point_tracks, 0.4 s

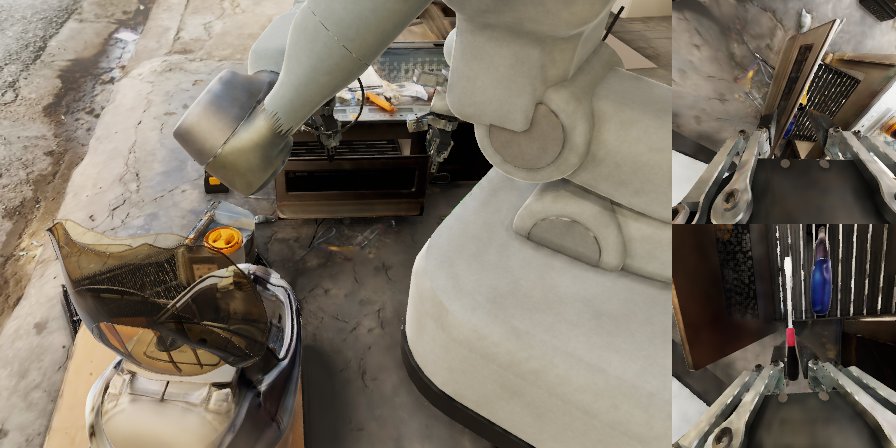R 210 -106 1209, -19 85 49, -4 -51 86, 16. L -20 -150 1087, 5 58 81, -41 -73 55, 45. Camera 795, 0 -76 -65
0: (442.6, 128.6, 1.150)
1: (429.2, 181.3, 1.193)
2: (426.1, 174.4, 1.224)
10: (322.2, 106.8, 0.989)
11: (319.9, 141.0, 1.104)
12: (332.4, 161.6, 1.069)

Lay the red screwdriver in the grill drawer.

0: (403.7, 133.2, 1.162)
1: (390.8, 184.1, 1.209)
2: (389.7, 180.5, 1.226)
10: (314.5, 132.8, 0.967)
11: (314.2, 169.4, 1.074)
12: (326.9, 180.0, 1.057)
